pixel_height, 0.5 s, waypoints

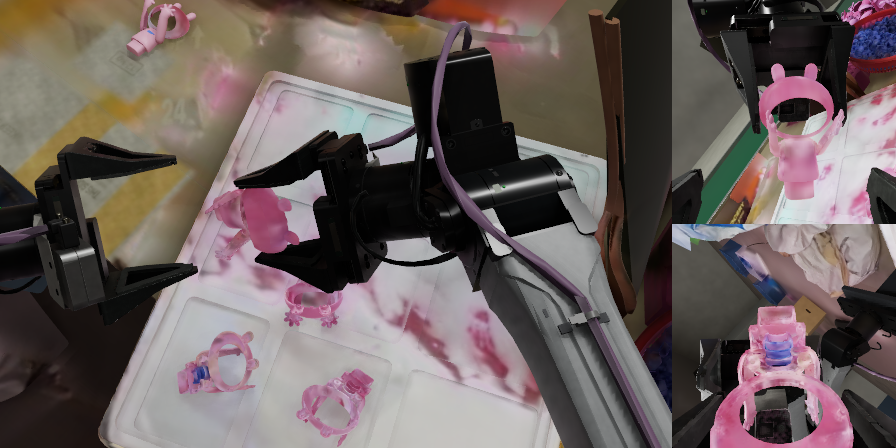R -60 544 283, -92 39 8, 23 67 -70, 59. L -132 541 282, 98 3 19, 12 69 -71, 85. Camera 814, 0 89 46, 100 0 0

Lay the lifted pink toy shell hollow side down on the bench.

R241207301498492515487 L197207271501494499501
